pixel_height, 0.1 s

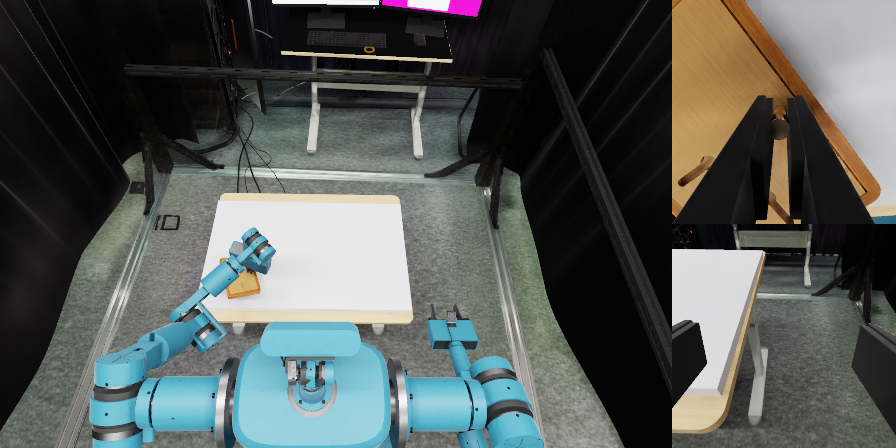R 398 1301 563, 0 37 93, 100 1 0, 72. L -281 1364 740, -15 98 13, 93 18 -31, 6. Camera 1433, 2 82 57, 100 -3 0

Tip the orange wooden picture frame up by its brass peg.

R444309134500500500500 L251271071497482504494
